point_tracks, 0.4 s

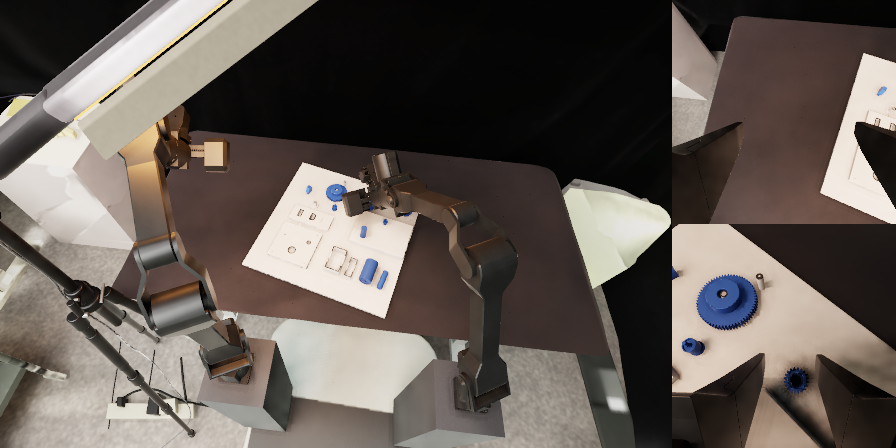R 91 -75 1013, -25 -6 96, 93 -27 23, 36. L -298 -131 758, -3 -3 100, 100 1 3, 79. Camera 848, 3 -56 -83
0: (385.7, 196.6, 0.897)
1: (359.7, 199.5, 1.007)
2: (378.2, 194.3, 1.020)
10: (167.1, 151.2, 0.638)
11: (216.2, 161.1, 0.760)
12: (167.6, 160.6, 0.757)

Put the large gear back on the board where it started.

0: (356.4, 173.4, 0.896)
1: (331.6, 183.9, 1.003)
2: (352.1, 176.6, 1.020)
10: (167.1, 151.3, 0.638)
11: (216.3, 161.2, 0.760)
12: (167.5, 160.6, 0.757)
